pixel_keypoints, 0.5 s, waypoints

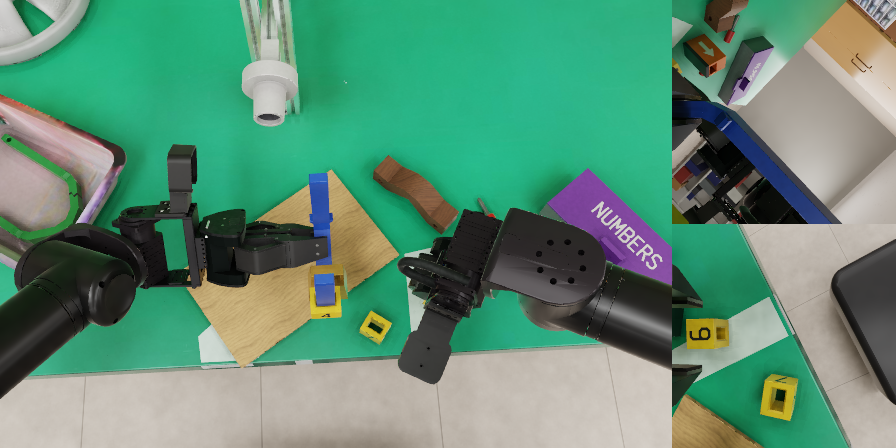R 140 91 925, 1 27 96, -91 -39 12, 46. L -22 25 858, 100 -5 2, 4 44 -90, 12. Camera 978, 0 -33 -94

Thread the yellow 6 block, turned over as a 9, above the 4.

R617579508630616507580588508 L386537500482536507482524494
